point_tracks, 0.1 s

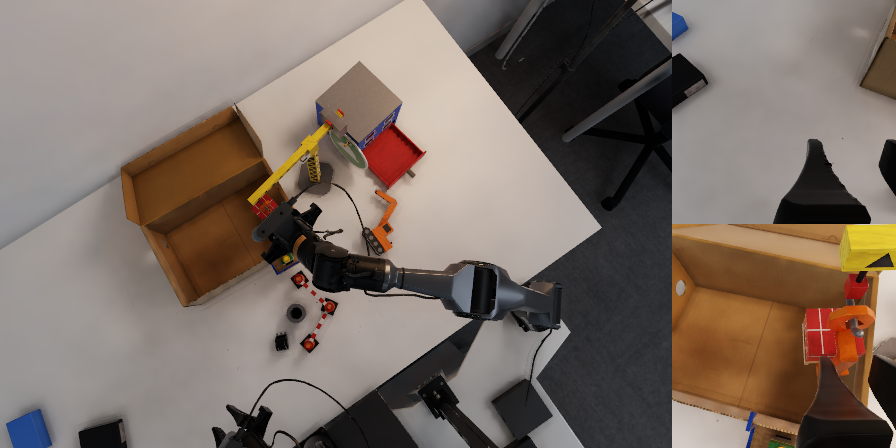R -121 -9 889, -50 -36 79, 69 -71 11, 26. L -212 377 831, -67 -30 68, 53 -83 15, 40. Camera 1088, 0 -16 -99
0: (302.9, 243.1, 0.794)
1: (269.0, 227.9, 0.886)
2: (285.1, 211.8, 0.891)
10: (259.7, 463.4, 0.749)
11: (234.3, 407.0, 0.835)
12: (216.4, 435.1, 0.826)

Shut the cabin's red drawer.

0: (309.8, 248.7, 0.774)
1: (274.7, 232.6, 0.866)
2: (291.3, 216.1, 0.871)
10: (259.8, 463.5, 0.749)
11: (234.3, 407.0, 0.835)
12: (216.3, 435.4, 0.826)
